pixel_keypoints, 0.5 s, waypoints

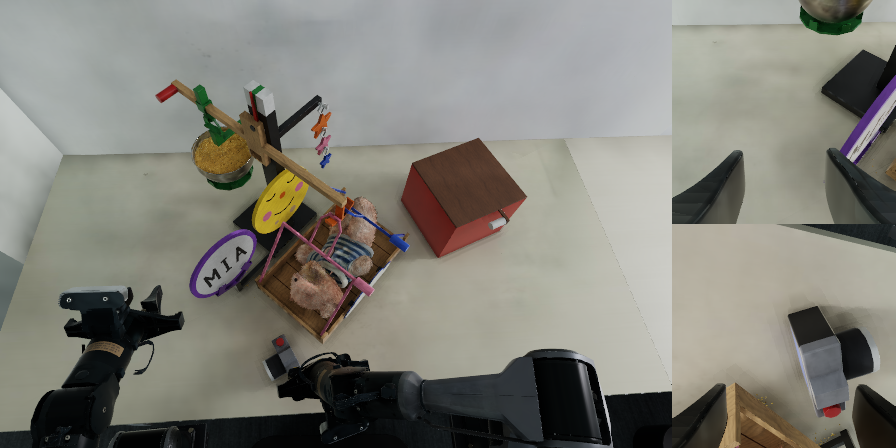R -40 283 739, -28 22 93, -94 14 -32, 66. L -319 117 641, -8 -45 89, 100 -5 6, 40. Camera 895, 2 -48 -88

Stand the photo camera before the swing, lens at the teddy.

R469749511483710511441747517 L277683500329603501289606500
